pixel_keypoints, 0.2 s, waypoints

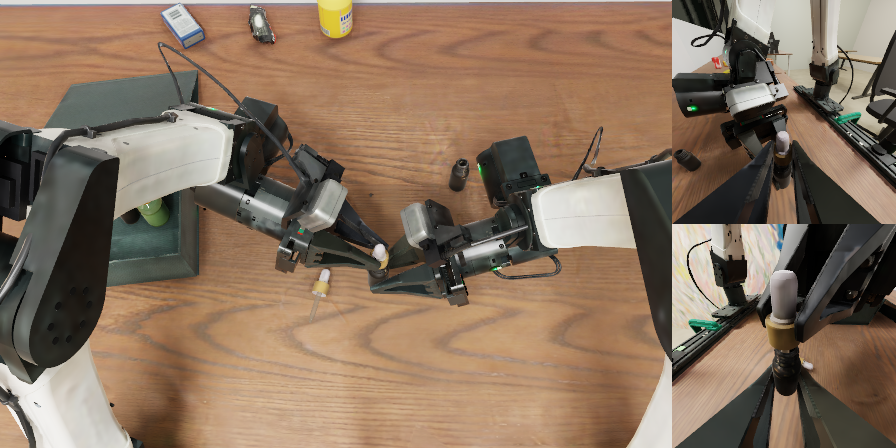R 50 58 663, -94 28 19, -17 -87 45, 22. L 39 30 609, 92 40 -3, -38 83 -41, 19. Camera 711, -5 -44 -90

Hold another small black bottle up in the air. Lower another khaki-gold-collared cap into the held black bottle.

R647533500546594504540560495 L433479512531560517540531507
